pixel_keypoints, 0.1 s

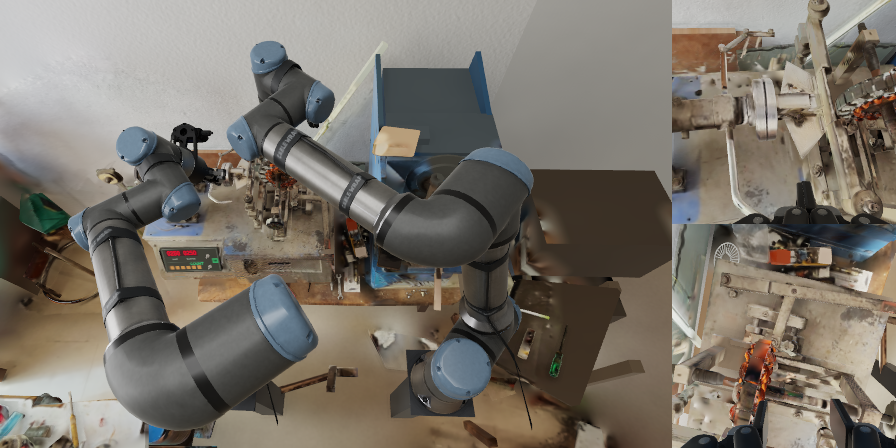R -137 -188 999, 0 48 88, 25 85 -47, 46. L -325 -118 997, 20 11 97, 98 3 -20, 0. Camera 1244, -2 -52 -85

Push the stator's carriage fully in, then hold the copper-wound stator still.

R455352576448383562446408560 L357427502384441502378441502
